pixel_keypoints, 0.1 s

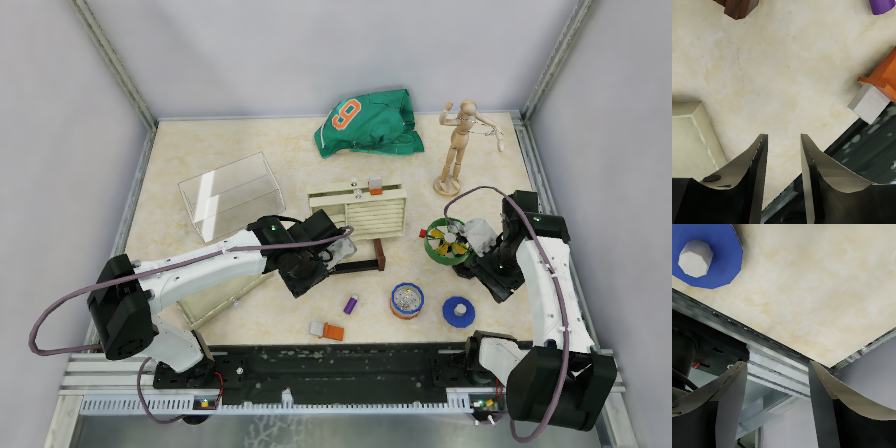R 355 137 865, 4 42 91, 76 -60 24, 45. L -75 134 901, 22 32 92, 53 75 -39, 23. Camera 952, -3 -50 -87

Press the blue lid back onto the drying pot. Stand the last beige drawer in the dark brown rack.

R671579519648629507657586521 L415573516438608512427582514
